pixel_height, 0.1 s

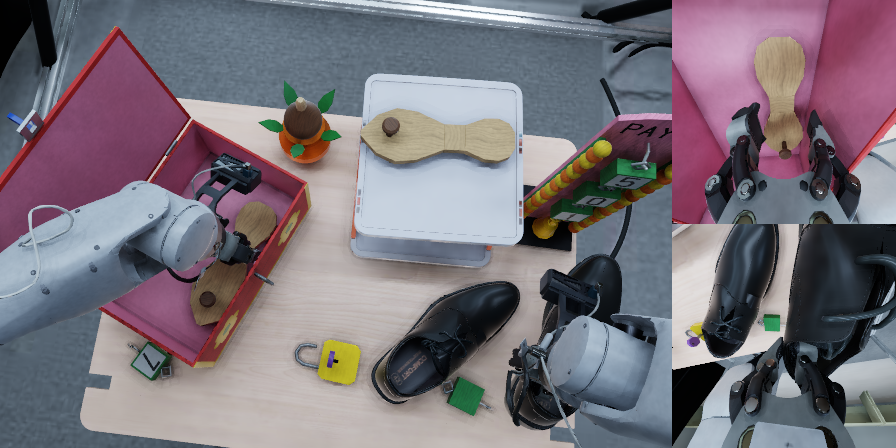R 271 795 -14, 0 100 -1, 92 0 -40, 8. L -158 854 176, 17 98 11, 89 -10 -45, 60. Camera 943, 0 97 24, 100 0 0

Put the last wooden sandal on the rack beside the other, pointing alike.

R530371148500500500492 L238247072500500500501
